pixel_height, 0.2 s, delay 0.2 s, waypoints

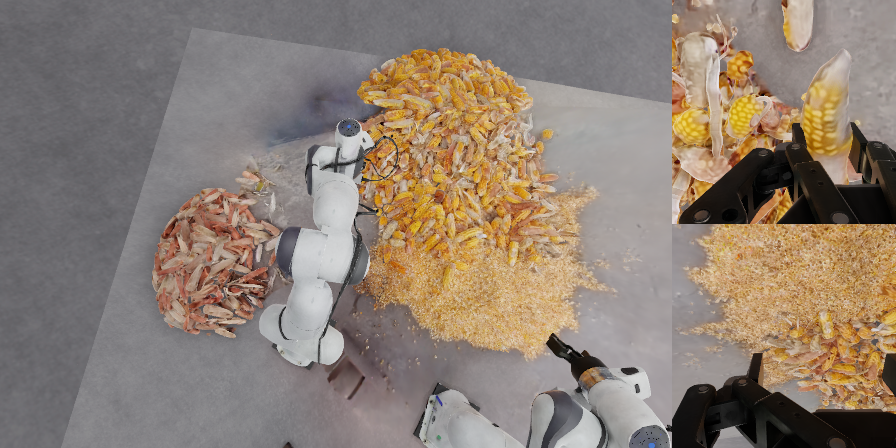R 643 990 -125, 22 89 39, -87 0 49, 88. L 50 1272 504, 4 100 0, -95 3 31, 34. Camera 1374, 0 98 21, 100 0 0

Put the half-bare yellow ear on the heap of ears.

L383170143502437499466
